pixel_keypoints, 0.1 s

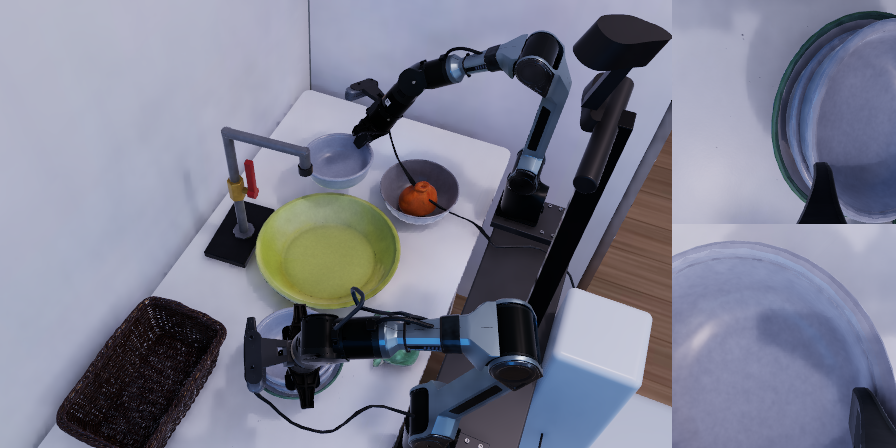R 57 -189 1504, -50 51 70, 64 -33 69, 7. L -69 231 1096, -22 33 92, -9 -94 32, 50. Camera 1186, 0 -63 -78

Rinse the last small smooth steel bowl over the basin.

R545345482515398484520394481 L472689500457672501460739499
